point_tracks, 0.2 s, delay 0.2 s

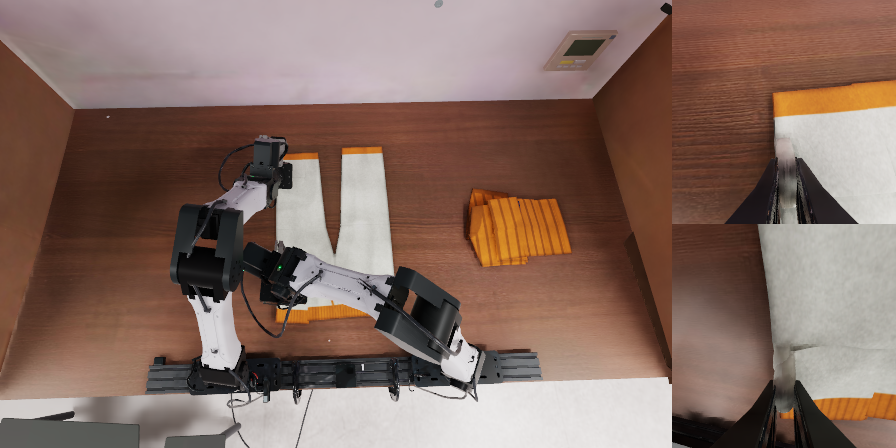R -133 173 852, -23 41 88, 97 11 21, 11. L -161 -152 992, 1 -32 95, 100 5 1, 11. Camera 901, 1 -36 -93
0: (286.1, 283.1, 0.746)
1: (273.9, 296.1, 0.848)
2: (287.1, 296.9, 0.855)
10: (270.0, 178.0, 0.879)
11: (283.7, 169.6, 0.992)
12: (272.4, 169.1, 0.992)

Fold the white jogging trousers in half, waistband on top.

0: (319.7, 270.1, 0.668)
1: (293.8, 286.0, 0.762)
2: (302.7, 287.0, 0.770)
10: (286.5, 150.4, 0.783)
11: (299.2, 140.1, 0.892)
12: (291.3, 139.9, 0.893)
